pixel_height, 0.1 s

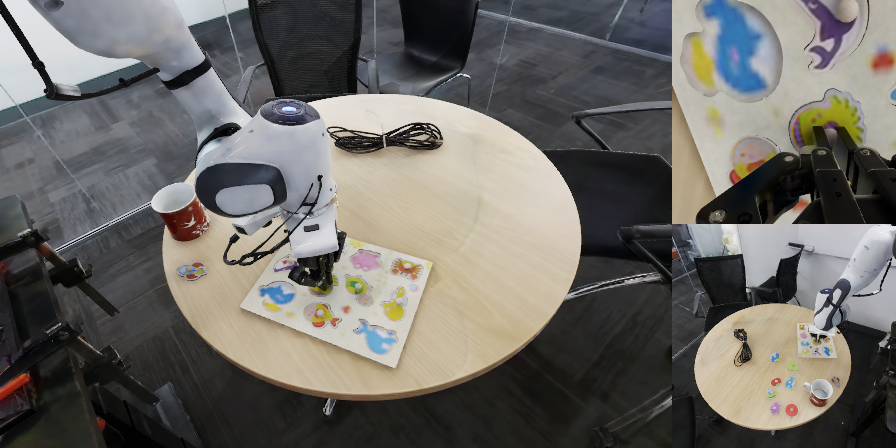R -76 569 392, 0 100 -2, 60 2 80, 12. Camera 589, -7 73 68, 100 9 0

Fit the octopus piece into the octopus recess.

R321283020499499501488
